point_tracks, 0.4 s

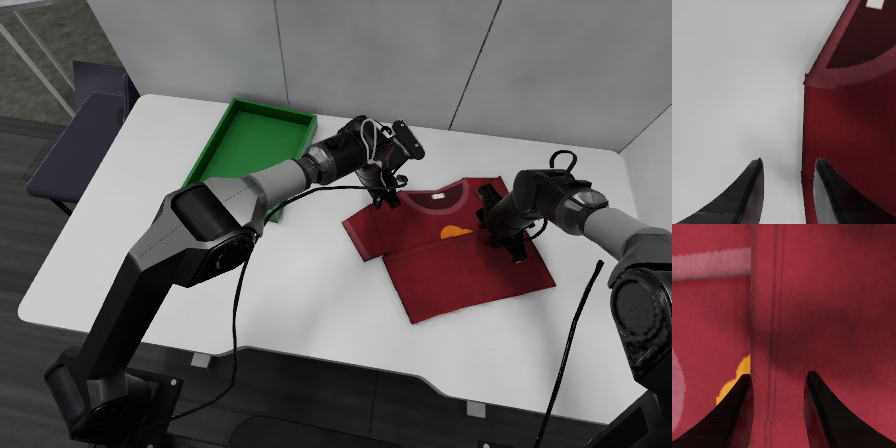R 295 17 732, 4 29 96, 31 91 -29, 26. L 86 -81 764, 20 16 97, 50 83 -24, 27. Camera 708, 0 -48 -88
0: (514.1, 213.3, 0.617)
1: (483.6, 222.2, 0.739)
2: (493.8, 243.9, 0.725)
10: (372.5, 165.1, 0.648)
11: (385.0, 193.1, 0.758)
12: (372.8, 174.5, 0.770)

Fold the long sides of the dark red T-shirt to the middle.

0: (507.6, 214.0, 0.614)
1: (480.6, 219.3, 0.736)
2: (488.6, 242.0, 0.725)
10: (383.6, 174.7, 0.670)
11: (393.6, 200.6, 0.781)
12: (382.7, 182.4, 0.792)
